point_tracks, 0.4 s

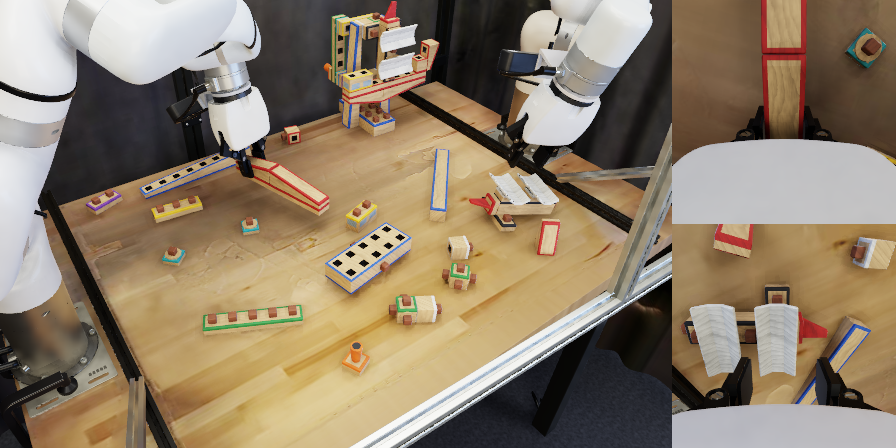R 345 -118 1005, -23 61 76, -96 0 -29, 50. L -168 -116 1131, 18 84 51, -62 50 -60, 31. Camera 700, 0 -77 -64
0: (560.6, 108.4, 0.915)
1: (541.7, 159.7, 1.016)
2: (508.9, 158.6, 0.995)
10: (237.8, 112.1, 1.070)
11: (244.9, 172.9, 1.115)
12: (262.7, 161.9, 1.146)

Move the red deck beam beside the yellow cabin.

0: (560.5, 108.3, 0.915)
1: (541.6, 159.7, 1.016)
2: (508.7, 158.6, 0.995)
10: (276.4, 112.9, 1.038)
11: (280.7, 172.2, 1.095)
12: (290.0, 169.5, 1.102)
